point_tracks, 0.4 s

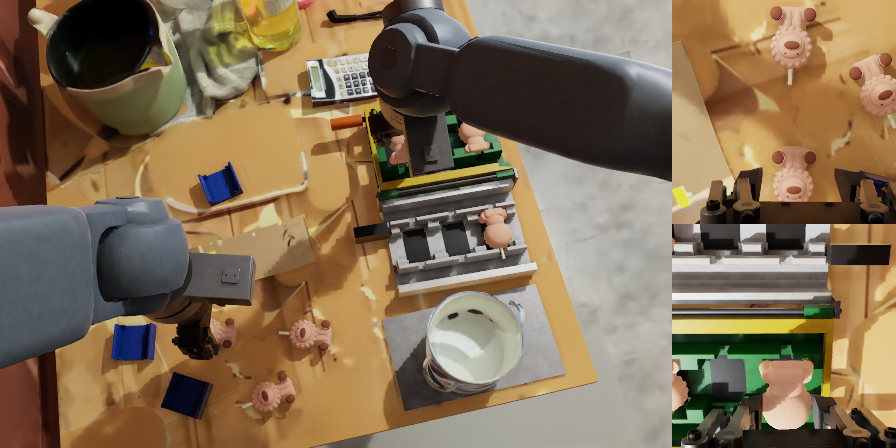R 89 -115 878, 3 10 99, -99 17 1, 36. L -150 130 813, 7 35 93, -5 93 -35, 56. Camera 868, -7 -35 -93
0: (408.0, 116.7, 0.758)
1: (420.8, 136.7, 0.877)
2: (380.8, 143.7, 0.878)
10: (191.6, 304.0, 0.701)
11: (214.7, 356.3, 0.799)
12: (221.8, 297.3, 0.826)

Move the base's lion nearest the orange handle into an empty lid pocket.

0: (404.9, 106.9, 0.766)
1: (405.0, 130.3, 0.885)
2: (390.8, 132.8, 0.885)
10: (191.6, 304.0, 0.701)
11: (214.6, 356.7, 0.799)
12: (221.8, 297.1, 0.826)
